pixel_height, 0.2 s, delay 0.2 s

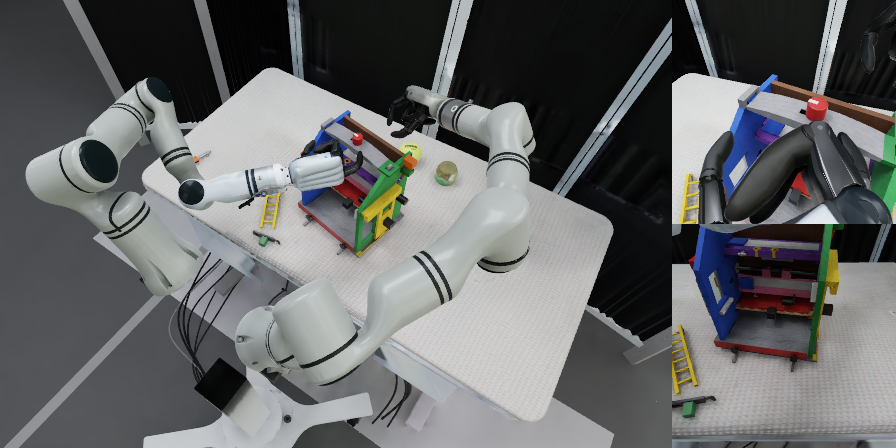R 120 663 683, -83 54 -14, -14 6 99, 30, tips -17 96 111, -32 122 134, -29 87 77, -41 86 60, -60 81 54. L -1 695 655, 29 43 86, 95 -2 -31, 95, tips 24 71 132, 41 154 140, 36 84 80, 48 85 63, 64 81 53. Camera 976, 0 83 55, 100 0 0

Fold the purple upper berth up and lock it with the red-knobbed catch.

R372128304508484492507t500500500i500500500m500500500 L331163244531498515507t500500500i500500500l500500500
